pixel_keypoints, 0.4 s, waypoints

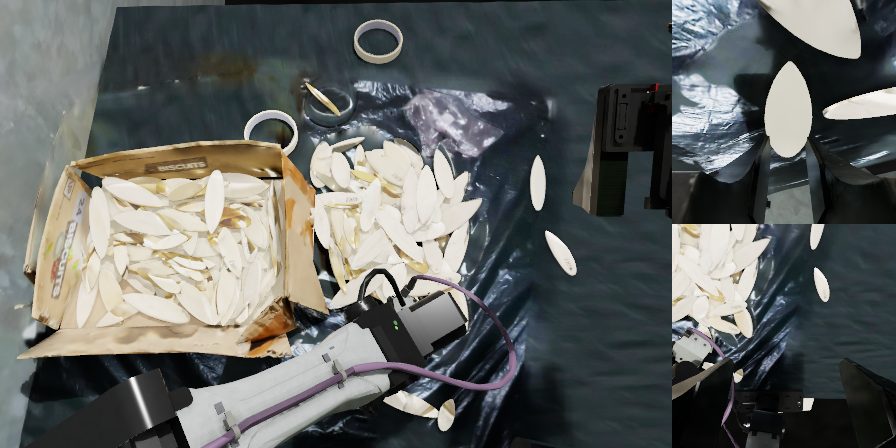R 274 -32 425, -1 -15 99, 100 -1 0, 87. L 20 231 643, -1 37 93, 79 57 -22, 28. Camera 699, 0 -36 -93

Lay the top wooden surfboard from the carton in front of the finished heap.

R884470500 L518740501531766498498724503
